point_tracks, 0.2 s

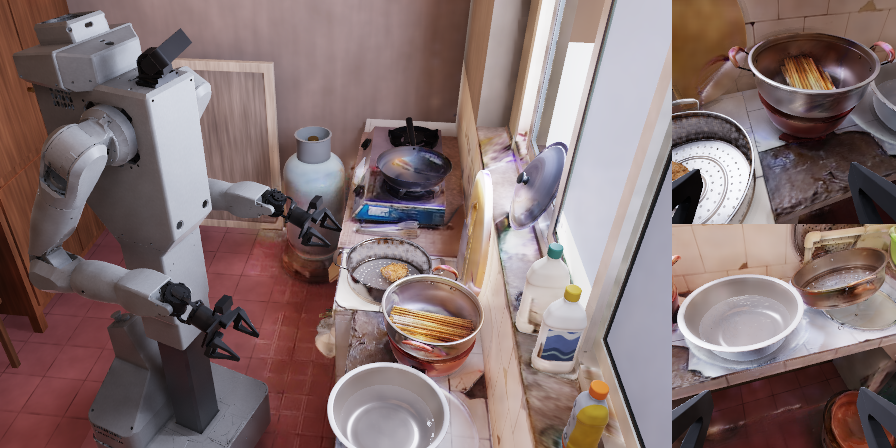R -224 300 1462, 85 51 -12, -41 50 -76, 89. L -10 39 1834, 86 49 -12, -41 53 -75, 89. Base. Head 18 54. Camera 1358, 0 -83 -56
0: (205.3, 319.5, 1.476)
1: (256.7, 331.1, 1.503)
2: (233.5, 360.2, 1.420)
10: (299.6, 217.7, 1.848)
11: (325.3, 246.3, 1.793)
12: (339.7, 227.2, 1.874)
base: (0.000, 0.000, 0.000)
head: (0.311, 0.951)

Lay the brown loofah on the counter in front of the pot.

0: (205.3, 319.5, 1.476)
1: (256.7, 331.1, 1.503)
2: (233.6, 360.2, 1.420)
10: (299.6, 217.7, 1.849)
11: (325.3, 246.3, 1.793)
12: (339.7, 227.3, 1.874)
base: (0.007, -0.006, -0.004)
